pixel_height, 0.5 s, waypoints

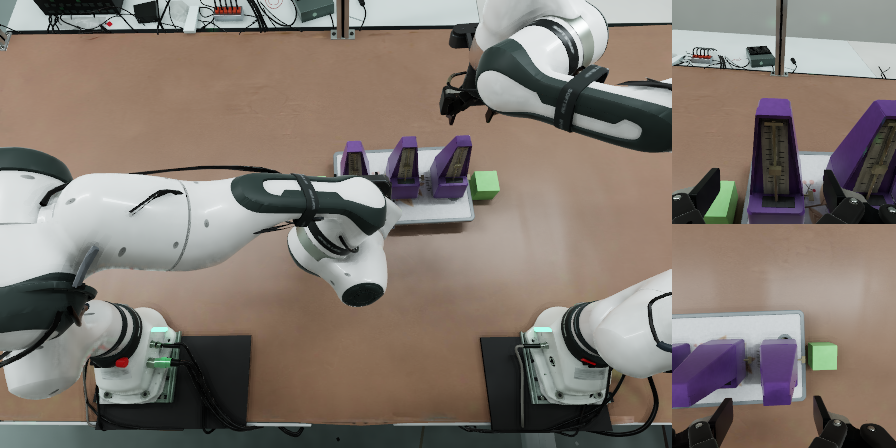R 271 721 502, 6 100 2, 100 -6 2, 74. L 32 817 419, 1 49 87, 100 -4 2, 89. Camera 1041, -2 94 35, 100 2 0

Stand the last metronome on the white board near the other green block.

R472122326499499501499 L356176225500500500500
